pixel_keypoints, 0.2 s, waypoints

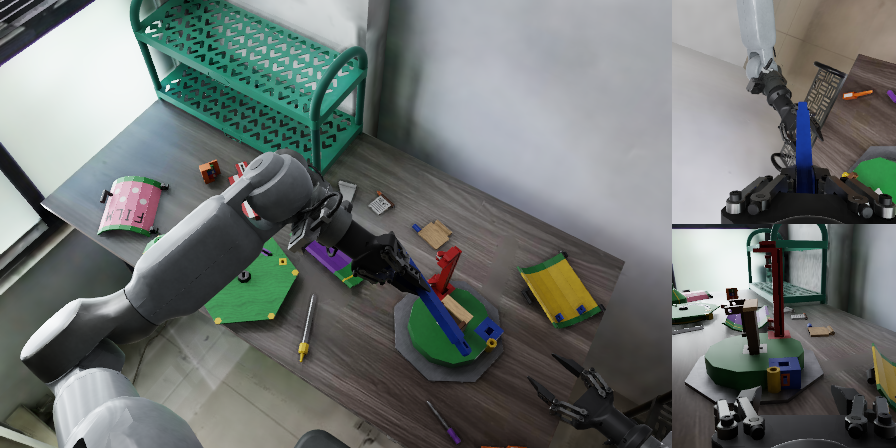R 388 270 1015, -60 -51 61, 78 -53 32, 70. L 137 105 863, 77 56 29, -60 49 63, 16. Camera 1073, 0 -52 -86

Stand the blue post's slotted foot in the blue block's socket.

R764785500689739499723692501 L571549469613617483623614493
